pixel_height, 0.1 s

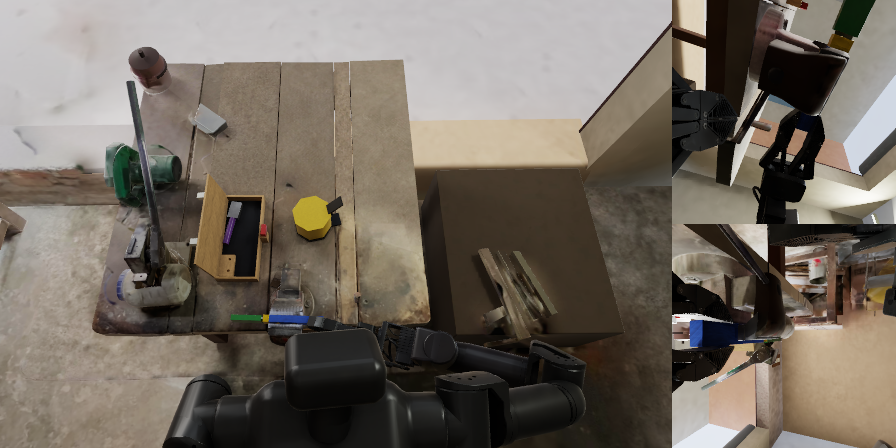R -63 1114 215, -96 1 27, 0 -100 2, 28. L -73 1227 138, 51 -17 84, 78 -31 -54, 0. Camera 1265, 0 91 41, 100 0 0

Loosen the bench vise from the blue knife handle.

R313323159500500500472 L304365064505503510500
